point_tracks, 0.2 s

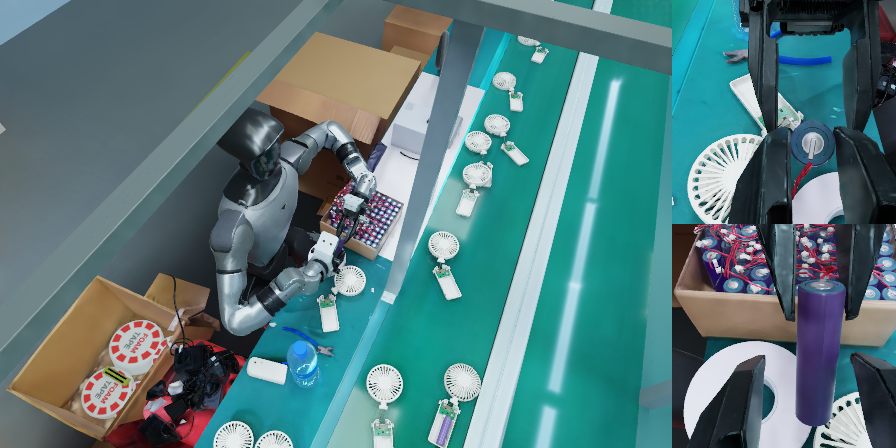R 1 69 1140, 38 -36 85, 89 38 -24, 37. L 16 40 1136, -43 89 -15, -89 -39 24, 18. Camera 1128, 0 -55 -84
0: (318.0, 269.4, 1.038)
1: (326.9, 245.4, 1.147)
2: (345.6, 253.6, 1.134)
10: (360.4, 199.7, 1.153)
11: (335.8, 236.1, 1.140)
12: (348.2, 241.5, 1.131)

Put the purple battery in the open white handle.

0: (319.4, 268.6, 1.045)
1: (328.5, 245.2, 1.154)
2: (346.8, 253.4, 1.140)
10: (360.4, 199.7, 1.153)
11: (338.7, 237.4, 1.138)
12: (345.3, 240.3, 1.133)
